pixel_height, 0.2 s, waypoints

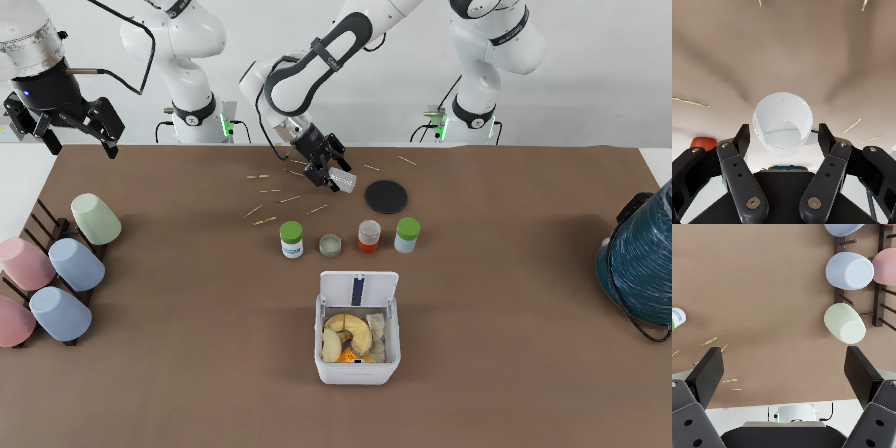R -383 518 512, 0 100 -1, -100 0 8, 88. L 37 862 776, 64 71 -28, 40 0 92, 74. Camera 889, 2 81 59, 100 -2 0

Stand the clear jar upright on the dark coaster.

L342180026500500499458
